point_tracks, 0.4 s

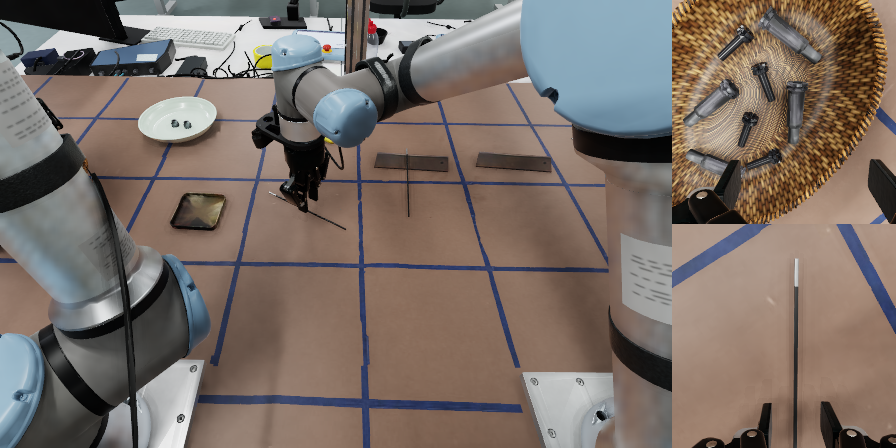R -59 -48 775, -1 65 76, 53 -64 56, 37. L -604 -130 737, -1 65 76, 75 -50 43, 88. Camera 591, 1 -65 -76
0: (304.8, 156.1, 0.685)
1: (300.1, 209.6, 0.759)
2: (315.6, 193.1, 0.791)
10: (-7.1, 105.7, 0.646)
11: (63.8, 148.4, 0.760)
12: (4.1, 171.0, 0.713)

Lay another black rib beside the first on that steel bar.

0: (303.8, 164.2, 0.701)
1: (299.4, 215.5, 0.777)
2: (314.4, 199.5, 0.808)
10: (-7.1, 105.7, 0.646)
11: (63.9, 148.3, 0.760)
12: (3.9, 171.1, 0.713)
